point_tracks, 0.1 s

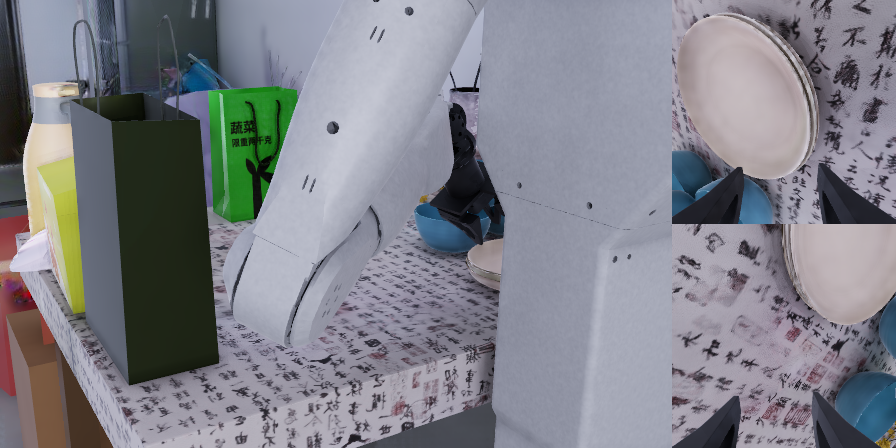R 500 -38 1276, -44 80 42, -82 -54 17, 43. L 232 6 1176, 43 71 55, -68 66 -31, 45. Camera 461, 0 -96 -29
0: (677.8, 141.3, 1.226)
1: (649.7, 211.4, 1.271)
2: (616.6, 191.3, 1.281)
10: (459.0, 170.0, 1.110)
11: (472.7, 242.0, 1.166)
12: (498.5, 214.4, 1.186)

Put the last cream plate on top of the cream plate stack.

0: (677.8, 141.3, 1.226)
1: (650.3, 211.7, 1.271)
2: (616.0, 190.9, 1.282)
10: (457.1, 164.5, 1.107)
11: (470.0, 236.7, 1.165)
12: (496.1, 209.1, 1.185)
